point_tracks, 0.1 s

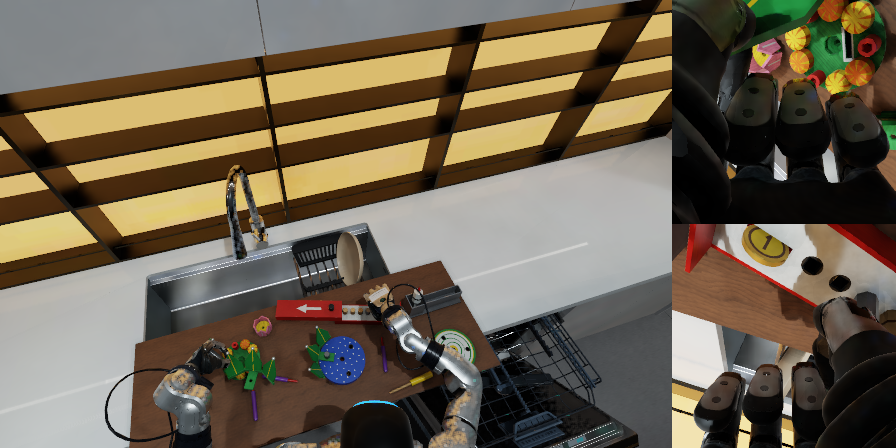R 117 247 1033, -2 58 82, 45 74 -51, 13, tips 15 -93 141, 11 -117 139, 12 -90 92, 28 -90 92, 44 -95 87. L -248 316 816, 76 37 54, -42 -34 84, 3, tips -4 104 130, -7 119 129, 0 97 84, 14 99 85, 28 102 82. Camera 1038, -1 -63 -78
0: (381.0, 290.5, 0.934)
1: (373.0, 302.8, 1.041)
2: (378.6, 312.4, 1.024)
3: (0.015, -0.093, 0.141)
4: (0.011, -0.117, 0.139)
5: (0.012, -0.090, 0.092)
6: (0.028, -0.090, 0.092)
7: (0.044, -0.095, 0.087)
10: (178.6, 350.3, 0.752)
11: (229.2, 356.1, 0.826)
12: (230.9, 362.8, 0.806)
13: (-0.004, 0.104, 0.130)
14: (-0.007, 0.119, 0.129)
15: (0.000, 0.097, 0.084)
16: (0.014, 0.099, 0.085)
17: (0.028, 0.102, 0.082)

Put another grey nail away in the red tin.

0: (381.0, 290.5, 0.934)
1: (374.0, 304.6, 1.038)
2: (377.5, 310.5, 1.028)
4: (0.011, -0.116, 0.139)
10: (159.1, 361.8, 0.735)
11: (212.4, 364.1, 0.813)
12: (214.2, 369.8, 0.797)
